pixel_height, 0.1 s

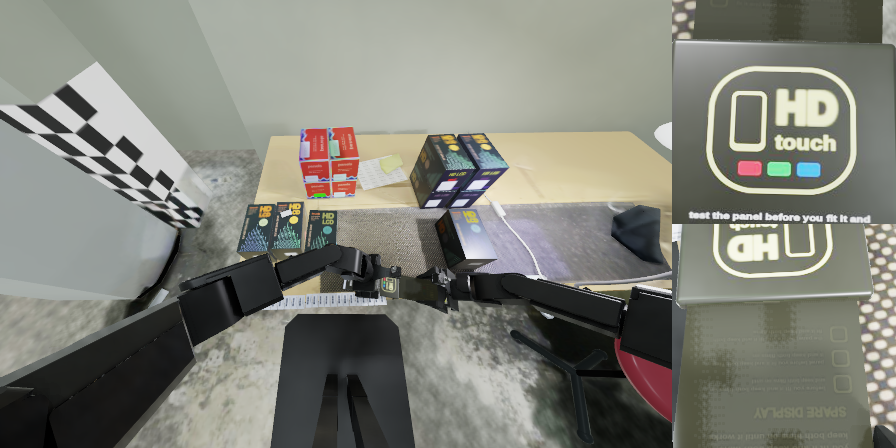R 261 609 115, -68 72 14, 20 0 98, 71. L 128 611 141, 55 83 -8, -17 2 -99, 80. Base. Camera 627, 0 87 50, 100 0 0

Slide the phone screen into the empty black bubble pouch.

R417288019500497503495 L377281017499499500485
